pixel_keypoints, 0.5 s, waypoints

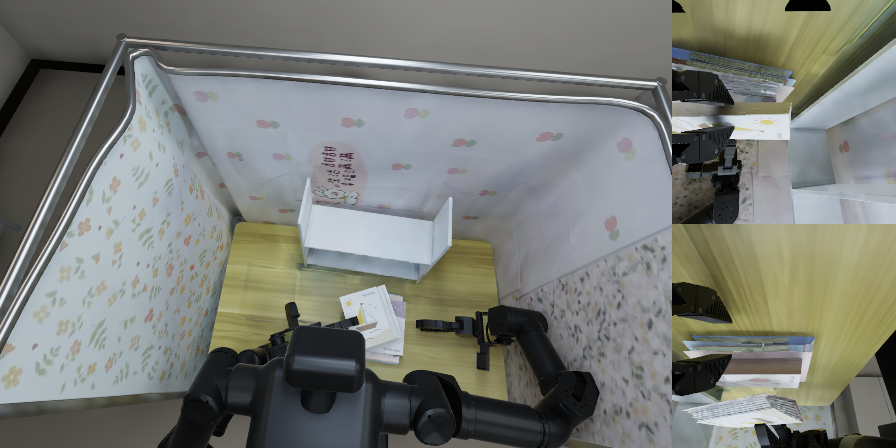R 289 345 1200, -84 11 53, -53 -40 -74, 40. L 53 315 1135, 86 -12 49, 41 -41 -82, 27. Camera 1280, 2 -41 -91

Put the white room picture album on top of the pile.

R620653500587654497582649503 L492644516529644514525645495
